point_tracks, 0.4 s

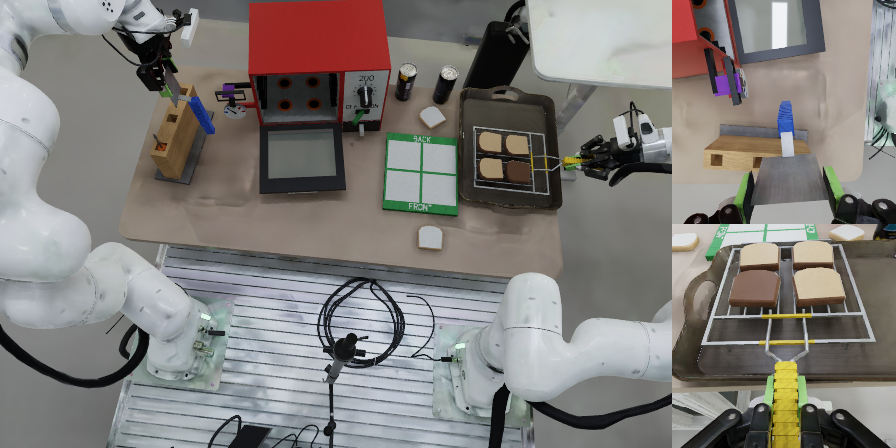R 657 -169 1300, -82 14 55, 11 -91 40, 20. L -367 -313 1021, 12 45 89, 0 89 -45, 63. Camera 1170, 2 -39 -92
0: (620.3, 154.0, 1.234)
1: (571.2, 169.7, 1.292)
2: (569.9, 157.5, 1.308)
10: (142.8, 38.0, 0.915)
11: (166.3, 96.2, 1.003)
12: (172.2, 67.8, 1.040)

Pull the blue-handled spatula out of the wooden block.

0: (617.2, 154.8, 1.239)
1: (569.4, 175.4, 1.297)
2: (567.4, 155.3, 1.323)
10: (162.5, 44.1, 0.922)
11: (192.7, 95.5, 1.010)
12: (196.8, 81.7, 1.031)
